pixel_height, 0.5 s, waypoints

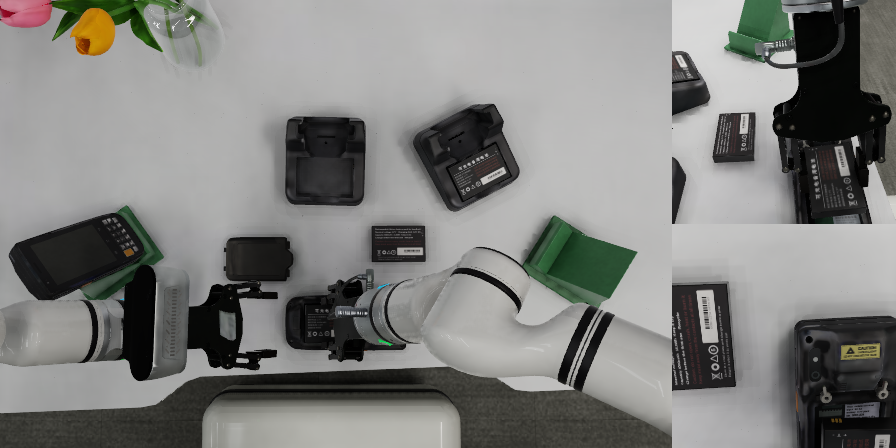R -1 824 -34, -35 93 -9, 1 -9 -100, 46. L -81 789 -35, 71 70 0, 0 0 -100, 60. Camera 878, 0 99 10, 100 0 0

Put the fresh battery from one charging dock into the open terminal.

R333323046500500500454 L262324089500500500501
